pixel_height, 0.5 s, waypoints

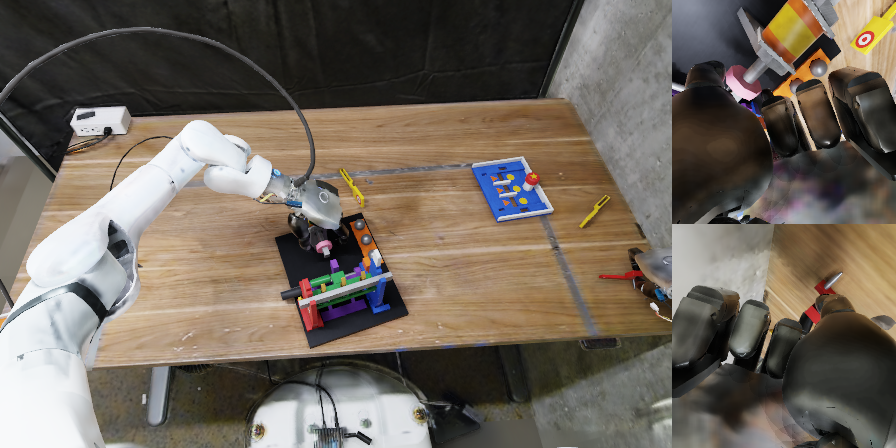R 657 837 427, 28 92 29, -11 33 -94, 10, tips -14 -155 235, -14 -173 236, 3 -143 142, 23 -147 143, 40 -148 124. L -28 797 479, -3 100 0, 94 3 33, 46, tips -47 139 234, -47 195 234, -19 151 138, 1 153 133, 18 163 120. Camera 875, 0 83 55, 100 0 0

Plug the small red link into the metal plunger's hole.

R636274038500500500490t500500500i500500500m500500500r500500500 L322241083500500500513t498496501i498506501m500500500
